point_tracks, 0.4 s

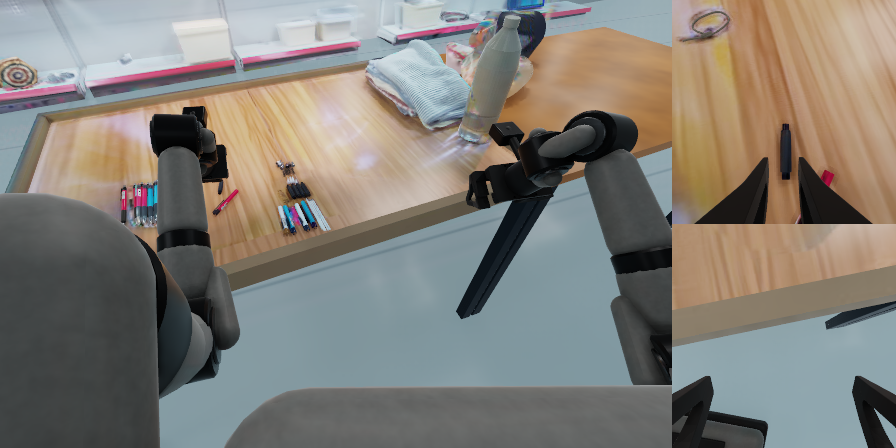R 306 -53 651, -9 24 97, 98 -14 13, 89. L -270 -113 723, -9 4 100, 99 -10 9, 19. Base. Camera 504, 0 -70 -72
0: (532.3, 172.9, 0.535)
1: (466.0, 200.6, 0.644)
2: (517.2, 193.3, 0.657)
10: (193.4, 159.2, 0.603)
11: (221.2, 171.4, 0.724)
12: (203.1, 172.8, 0.721)
base: (0.000, 0.000, 0.000)

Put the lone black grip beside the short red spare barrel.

done
